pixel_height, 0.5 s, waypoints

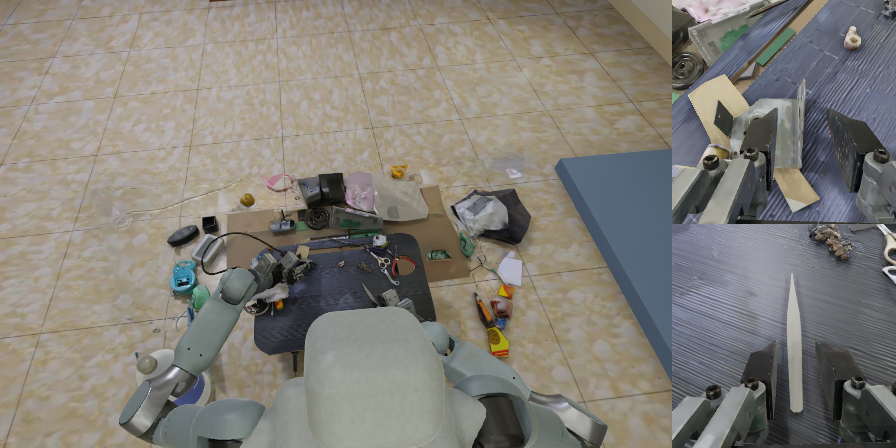R 99 1199 518, -39 64 66, 86 1 51, 27. L -129 1167 627, 55 64 53, 66 5 -75, 33. Camera 1217, -2 83 56, 100 3 0

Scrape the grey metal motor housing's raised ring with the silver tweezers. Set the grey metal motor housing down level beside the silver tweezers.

R375300012501501500498 L309266041500500500498
